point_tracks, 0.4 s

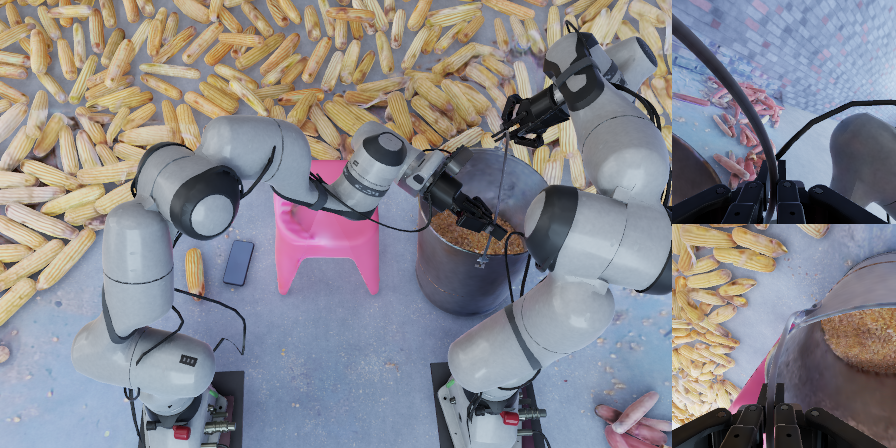R 367 -197 1377, -56 33 76, 46 89 -5, 8. L 331 17 1244, 79 60 -15, -41 33 -85, 9. Camera 1521, -1 -51 -86
0: (543.3, 110.7, 1.286)
1: (496.7, 130.6, 1.377)
2: (502.5, 141.4, 1.376)
10: (450.8, 197.7, 1.262)
11: (497.8, 235.0, 1.232)
12: (500.5, 230.2, 1.256)

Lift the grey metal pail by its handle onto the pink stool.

0: (549.6, 101.2, 1.252)
1: (501.1, 121.3, 1.343)
2: (505.2, 129.6, 1.343)
10: (456.9, 188.0, 1.237)
11: (505.7, 224.8, 1.207)
12: (507.7, 221.6, 1.224)
